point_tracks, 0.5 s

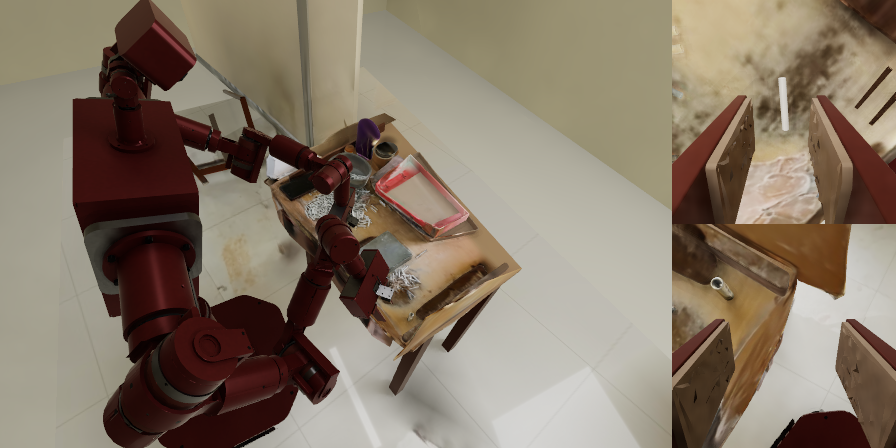R 116 209 861, 46 71 54, -42 71 -57, 42. L 16 25 1133, 0 63 78, -33 73 -59, 21. Camera 934, 0 -63 -78
0: (362.9, 278.4, 0.796)
1: (387.4, 298.2, 0.879)
2: (378.7, 319.5, 0.844)
10: (341.3, 207.0, 1.040)
11: (338.9, 236.5, 1.121)
12: (343.0, 227.0, 1.145)

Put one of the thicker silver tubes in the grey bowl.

0: (362.9, 278.4, 0.796)
1: (387.5, 298.2, 0.879)
2: (378.7, 319.5, 0.844)
10: (340.9, 211.8, 1.054)
11: (339.0, 240.7, 1.135)
12: (342.2, 231.2, 1.159)
